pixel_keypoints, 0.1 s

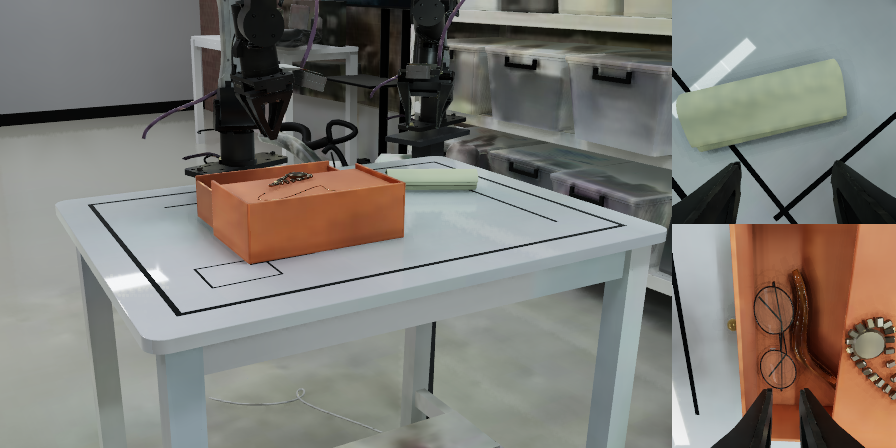R -104 -146 1184, 11 92 37, 48 28 -83, 15. L 162 -192 1419, -10 97 -22, -98 -6 18, 49. Camera 357, 0 -95 -30

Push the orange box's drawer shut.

R421245504429359500436363503 L591258500567345501607347500
